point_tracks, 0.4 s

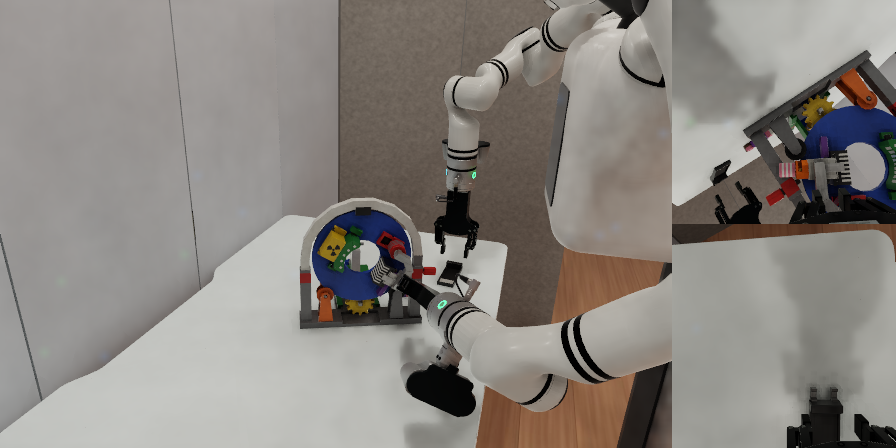R 253 54 1116, 2 91 41, 90 16 -40, 45. L 122 96 832, -19 -16 97, -86 -46 -24, 20. Camera 515, 0 -93 -37
0: (458.8, 196.7, 1.067)
1: (439.8, 246.6, 1.129)
2: (470.0, 251.9, 1.103)
10: (441.9, 308.2, 0.715)
11: (402.3, 279.0, 0.827)
12: (423.0, 289.9, 0.837)

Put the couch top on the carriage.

0: (458.7, 198.4, 1.069)
1: (439.6, 248.1, 1.131)
2: (470.0, 253.5, 1.105)
10: (442.1, 308.2, 0.715)
11: (402.6, 279.2, 0.827)
12: (422.8, 289.7, 0.836)
